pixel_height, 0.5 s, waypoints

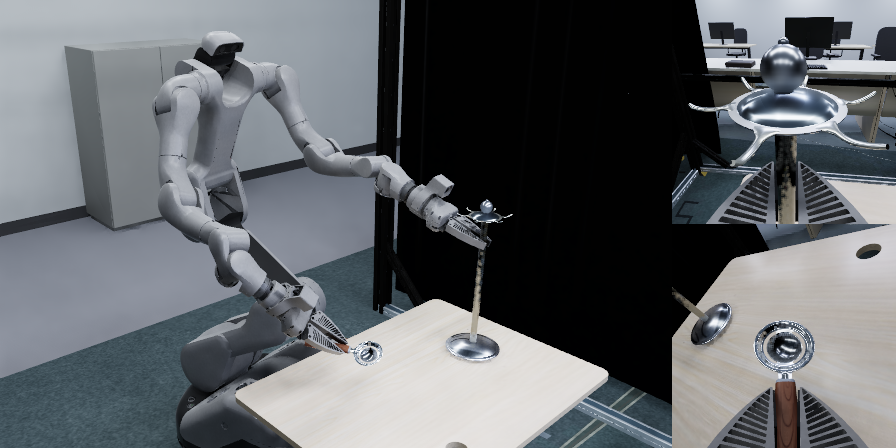R 9 860 1465, 74 67 8, -31 44 -84, 21. L 388 648 1636, 71 34 -62, -66 0 -75, 18. Base. Camera 970, 0 34 94, 100 0 0

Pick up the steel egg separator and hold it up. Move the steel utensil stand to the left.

R342343114503500500479 L484244316500500500482
